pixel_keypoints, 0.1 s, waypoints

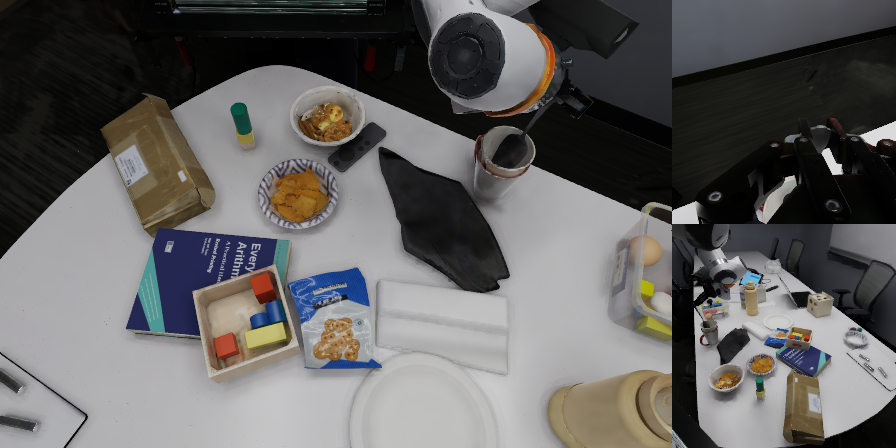R 333 -206 640, 64 -17 75, 62 70 -36, 20. Camera 732, -1 -45 -89

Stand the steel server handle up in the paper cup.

R700282497718286491729297502
